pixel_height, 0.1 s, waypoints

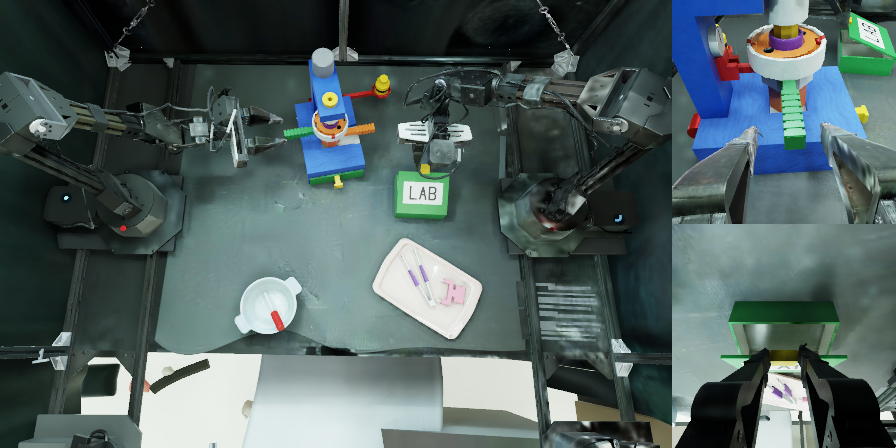R 211 900 393, -1 91 -40, 100 0 -4, 22. L -115 854 453, 95 25 19, 19 1 -98, 41. Camera 983, 1 96 27, 100 -1 0

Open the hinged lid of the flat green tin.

R426170114538499499496 L280132128500500500499
